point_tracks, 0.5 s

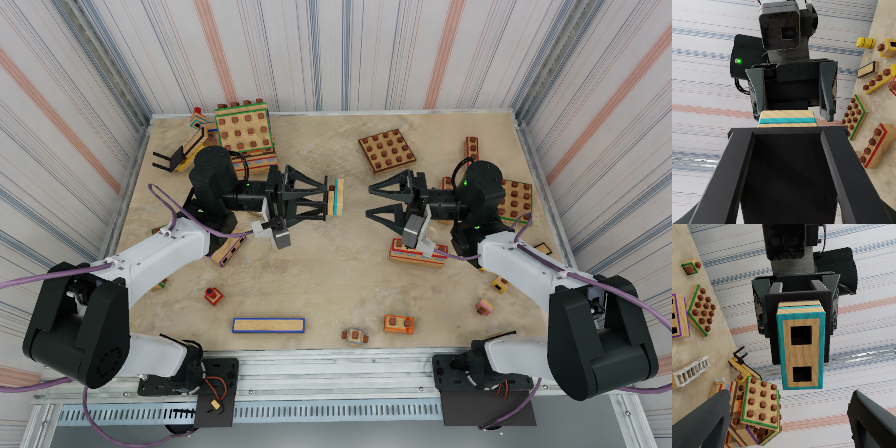R 68 -40 685, -100 -4 1, 2 -66 -75, 60. L -29 -46 675, 100 4 0, -2 61 79, 51. Camera 845, -1 -49 -87
0: (438.6, 204.5, 0.683)
1: (371.0, 216.8, 0.714)
2: (375.0, 185.9, 0.655)
10: (253.4, 195.9, 0.676)
11: (320.1, 211.0, 0.704)
12: (319.5, 184.7, 0.647)

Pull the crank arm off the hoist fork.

0: (430.1, 204.1, 0.676)
1: (361.9, 215.9, 0.705)
2: (365.9, 186.6, 0.642)
10: (254.1, 195.6, 0.677)
11: (320.5, 203.3, 0.689)
12: (320.3, 192.1, 0.665)
